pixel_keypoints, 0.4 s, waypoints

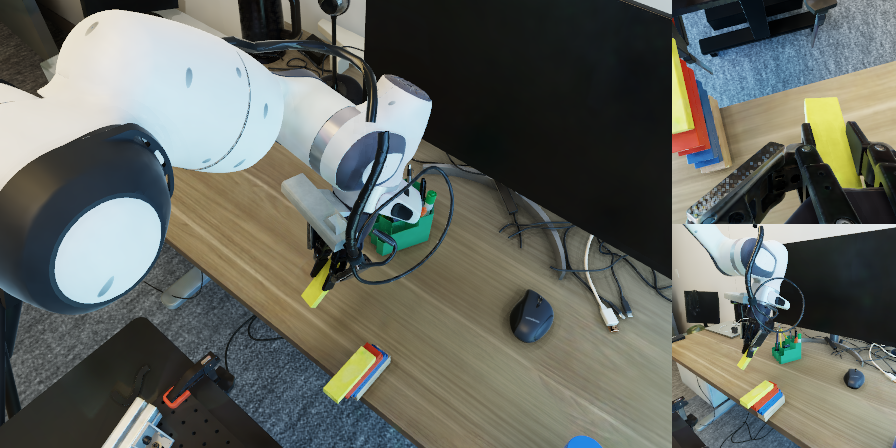R -20 85 886, -33 76 56, -58 -63 52, 29. Camera 887, 0 -63 -78

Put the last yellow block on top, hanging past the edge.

R544561486503667420488647408
